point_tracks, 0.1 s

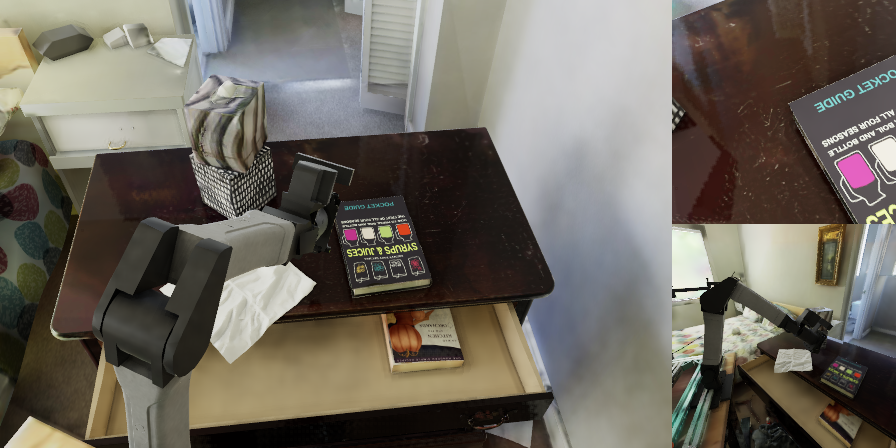R -43 23 1000, 11 -15 98, 95 29 -7, 8. Camera 860, 0 -67 -74
0: (299.1, 250.2, 0.882)
1: (303.7, 234.6, 1.001)
2: (318.8, 239.3, 0.999)

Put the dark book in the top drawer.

0: (289.4, 243.1, 0.917)
1: (297.3, 231.6, 1.037)
2: (312.4, 234.8, 1.033)
